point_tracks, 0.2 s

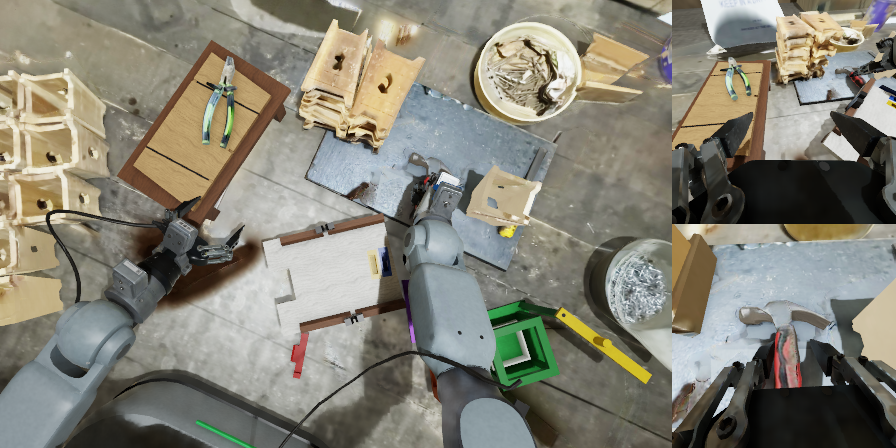R 234 -90 975, 21 -43 87, 93 37 -4, 51. L -218 -25 778, 45 -63 63, 84 54 -6, 101. Camera 1003, 0 -9 -100
0: (432.6, 206.6, 0.870)
1: (419.0, 181.5, 0.977)
2: (446.7, 192.3, 0.973)
10: (179.5, 253.3, 0.702)
11: (248.8, 228.0, 0.774)
12: (196.9, 194.1, 0.781)

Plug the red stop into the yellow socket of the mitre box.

0: (429.9, 211.5, 0.840)
1: (415.1, 184.9, 0.946)
2: (444.2, 195.9, 0.943)
